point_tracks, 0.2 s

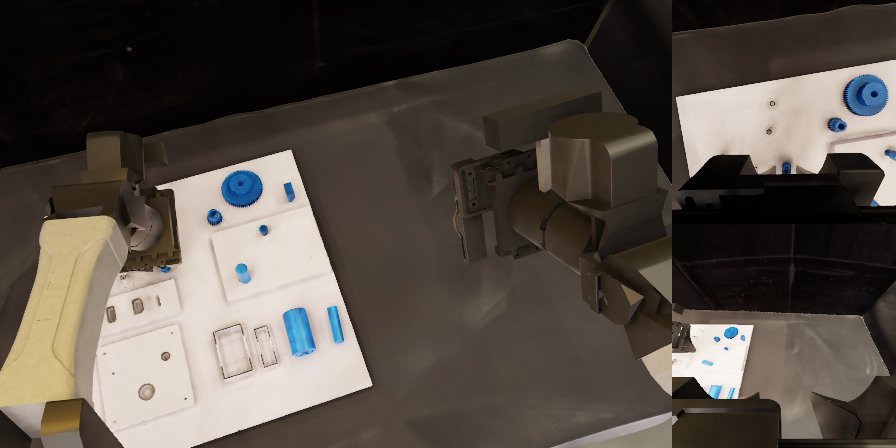R 167 -9 606, -24 -35 90, 95 -29 14, 74. L -245 58 794, -6 11 99, 99 -15 8, 31. Camera 766, 0 -43 -90
0: (559.7, 262.4, 0.498)
1: (452.1, 228.8, 0.600)
2: (531.7, 203.2, 0.613)
10: (137.6, 261.3, 0.675)
11: (180.0, 262.7, 0.796)
12: (143.5, 268.2, 0.792)

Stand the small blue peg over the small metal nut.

0: (559.7, 262.4, 0.498)
1: (452.1, 228.9, 0.600)
2: (531.6, 203.3, 0.613)
10: (136.3, 260.9, 0.672)
11: (179.1, 261.8, 0.793)
12: (142.2, 267.6, 0.789)
